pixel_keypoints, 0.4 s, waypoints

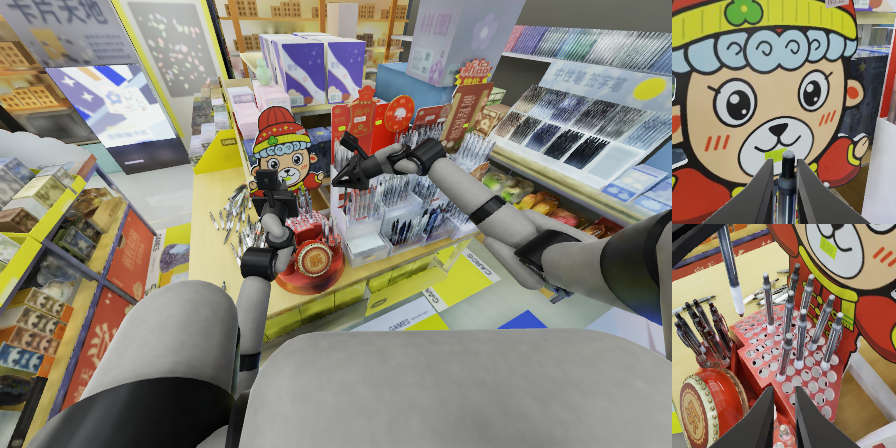R 0 -119 608, -85 29 43, 13 -69 71, 11. L -144 -106 568, 0 -77 64, 100 1 1, 12. Base. Camera 676, 2 -71 -71

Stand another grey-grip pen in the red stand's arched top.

R539413501499444496502433506 L452489532462440528455441528 B500500500
